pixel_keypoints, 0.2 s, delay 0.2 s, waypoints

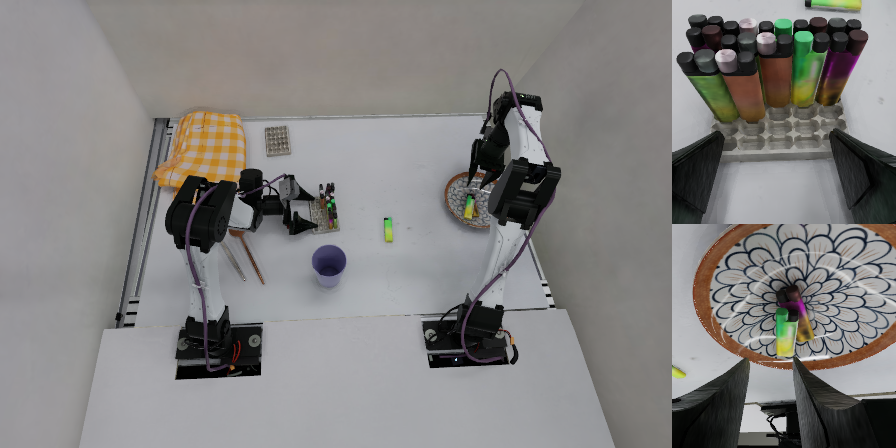R 402 -121 1007, -9 51 85, 95 29 -7, 34. L -69 -39 1025, 97 -4 22, 14 88 -46, 90. Camera 917, 2 -47 -88

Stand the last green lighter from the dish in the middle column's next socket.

R660398502631436504652445501 L436485504479505509474462506
